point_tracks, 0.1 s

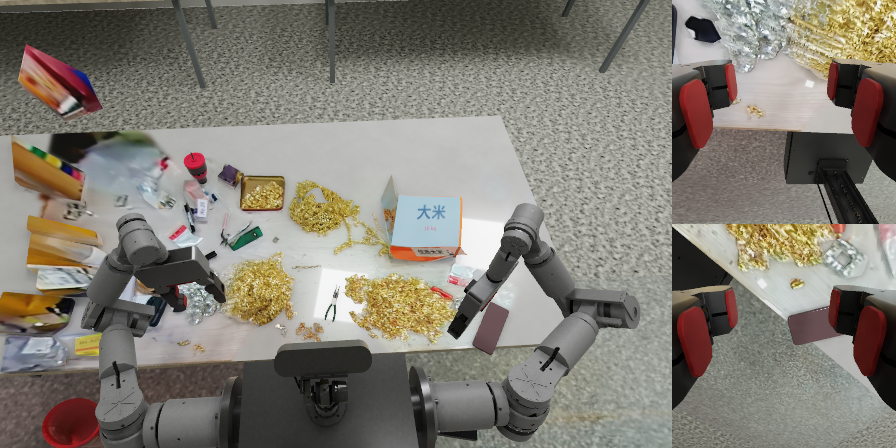R 410 295 1283, 2 57 82, 72 -58 38, 106. L -429 242 1314, 9 53 84, 99 -14 -1, 106. Camera 1380, 0 -56 -83
0: (477.2, 302.9, 1.184)
1: (454.9, 332.3, 1.259)
2: (479.1, 305.3, 1.307)
10: (187.2, 284.2, 1.213)
11: (221.3, 296.8, 1.313)
12: (182.5, 302.4, 1.315)

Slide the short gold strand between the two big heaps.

0: (477.2, 302.9, 1.184)
1: (454.9, 332.3, 1.259)
2: (479.0, 305.3, 1.307)
10: (214.1, 270.3, 1.237)
11: (249.9, 280.9, 1.330)
12: (213.9, 289.7, 1.345)
